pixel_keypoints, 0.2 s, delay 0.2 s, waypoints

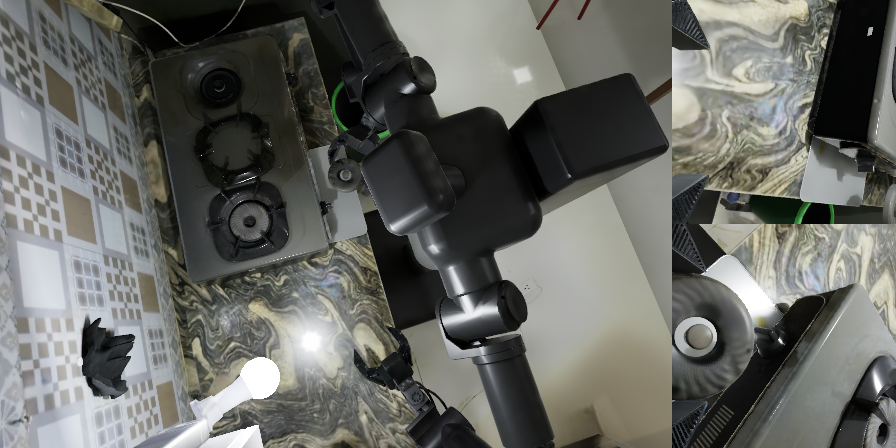R 27 -142 1315, -36 70 62, -84 -53 11, 103. L 94 319 1239, -44 -46 77, 82 -56 13, 103. Camera 1394, 0 -22 -97

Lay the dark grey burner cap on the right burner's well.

R519342488513403491491380488 L556713501551648501515688500
